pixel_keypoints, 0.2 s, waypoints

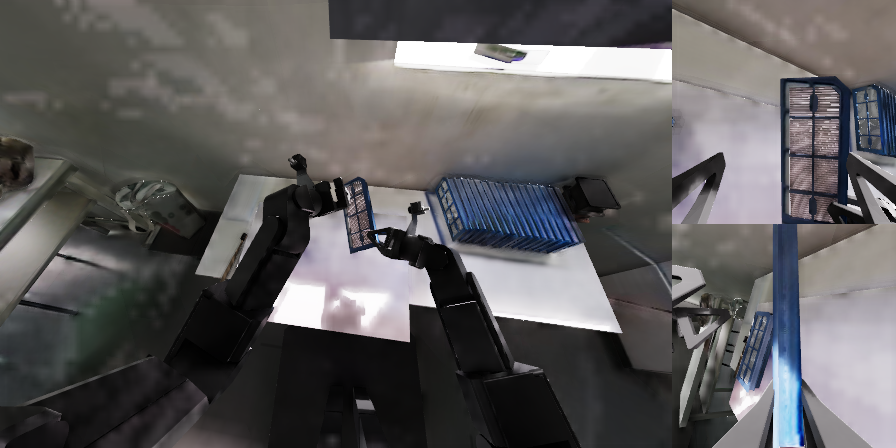R 95 29 544, -69 -25 68, 66 17 74, 17. L -16 -57 538, 43 -13 89, 85 -27 -45, 98. Base. Camera 634, -3 -47 -88

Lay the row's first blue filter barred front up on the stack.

R575542510528517511532518489 L467470507515455503474479508 B500500500
